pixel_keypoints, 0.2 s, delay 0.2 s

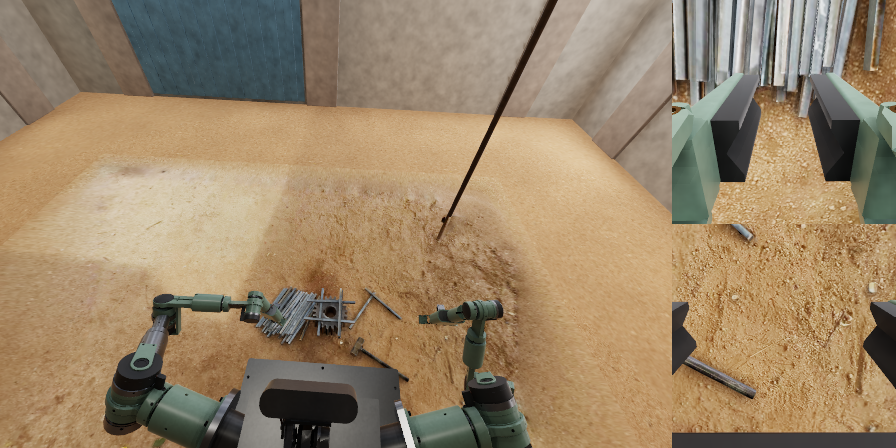R 409 414 1159, -3 43 90, 100 7 0, 75. L -274 460 1295, 8 58 81, 92 27 -28, 25. Camera 1422, 3 -67 -74

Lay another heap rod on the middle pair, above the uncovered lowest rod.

R607641500585645500607647500 L419638525430654522421645525
